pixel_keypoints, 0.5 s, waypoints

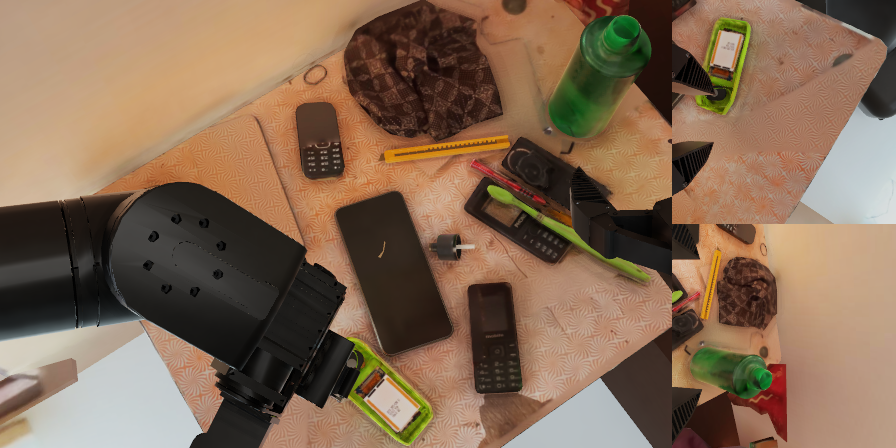R 235 -59 680, -26 -56 79, 94 -33 8, 94. L -27 128 754, 4 25 97, -88 -45 16, 40. Camera 850, 0 -32 -95

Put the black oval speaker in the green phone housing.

L407676443382682451463747447
